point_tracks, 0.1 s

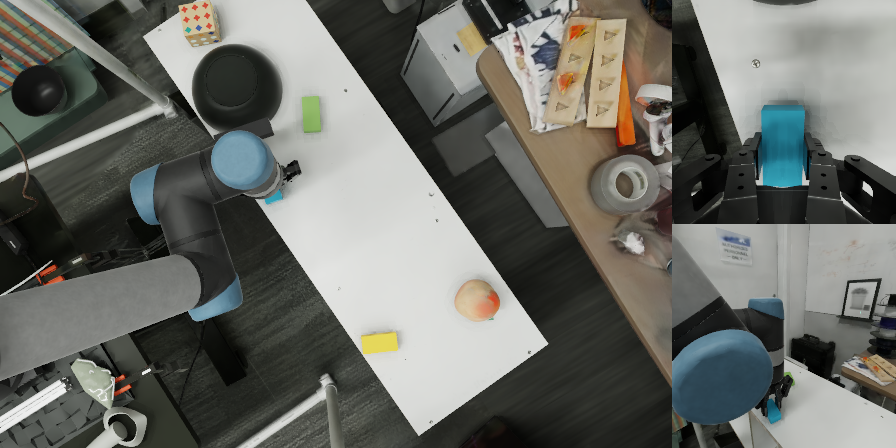R -124 -72 1003, 0 5 100, 94 -33 2, 30. Camera 1026, 0 -4 -100
0: (259.4, 176.0, 0.884)
1: (255.8, 189.2, 1.003)
2: (281.3, 180.5, 1.004)

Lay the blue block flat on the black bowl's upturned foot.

0: (258.5, 175.7, 0.875)
1: (262.6, 186.1, 0.995)
2: (273.0, 182.5, 0.995)
